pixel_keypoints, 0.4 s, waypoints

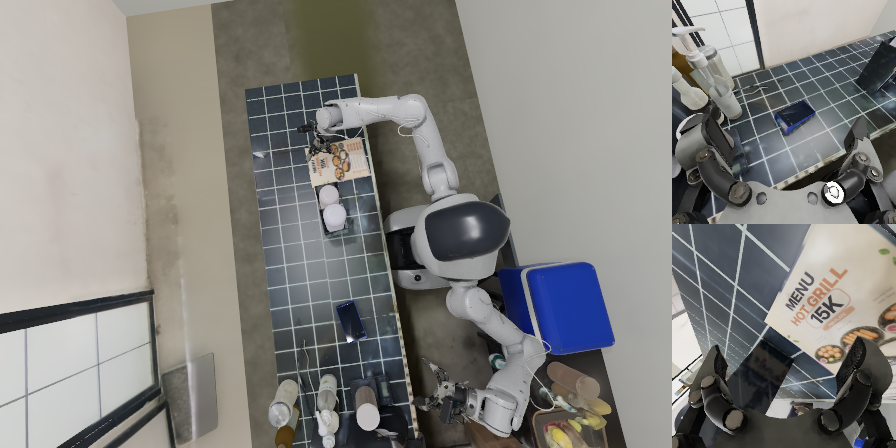R -91 -321 1288, -30 46 84, 70 -50 52, 121. L 264 511 888, -93 -23 30, 28 -95 12, 121. Camera 1332, -1 -13 -99

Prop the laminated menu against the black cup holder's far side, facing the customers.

R482378510464405529490393507
